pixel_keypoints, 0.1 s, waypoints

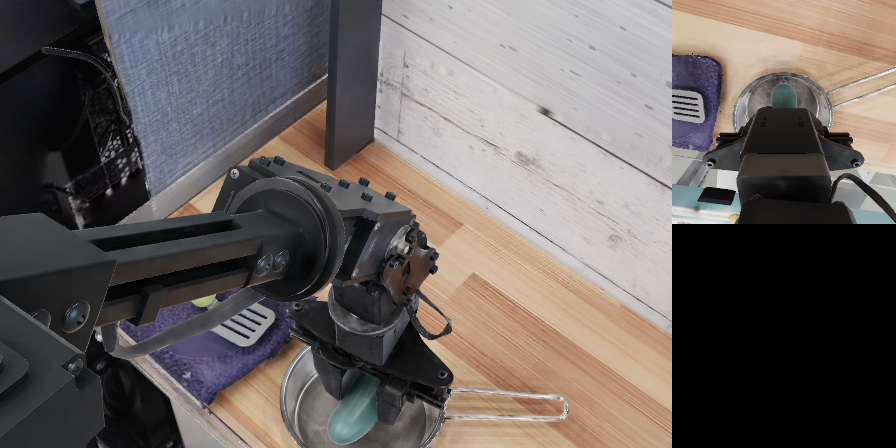R 19 97 549, 3 60 80, 87 38 -32, 23. Camera 528, 0 -61 -79

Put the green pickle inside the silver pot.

R530601523487734521570797514
